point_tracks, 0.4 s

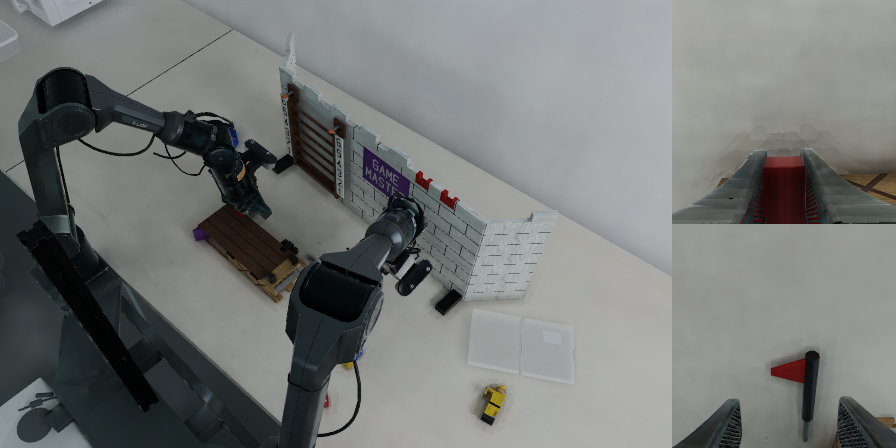R 47 83 1129, -24 39 89, -67 59 -45, 53. L -178 -30 1252, 13 49 86, 72 55 -42, 20. Camera 1010, -1 -61 -79
0: (381.5, 245.7, 1.023)
1: (374.2, 256.9, 1.146)
2: (348.1, 281.8, 1.113)
10: (232.3, 176.9, 1.149)
11: (255.2, 214.8, 1.244)
12: (242.2, 204.3, 1.261)

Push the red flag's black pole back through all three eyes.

0: (374.8, 249.0, 1.038)
1: (368.4, 259.8, 1.161)
2: (343.1, 284.1, 1.129)
10: (232.3, 176.8, 1.149)
11: (254.4, 214.1, 1.245)
12: (242.9, 204.8, 1.260)
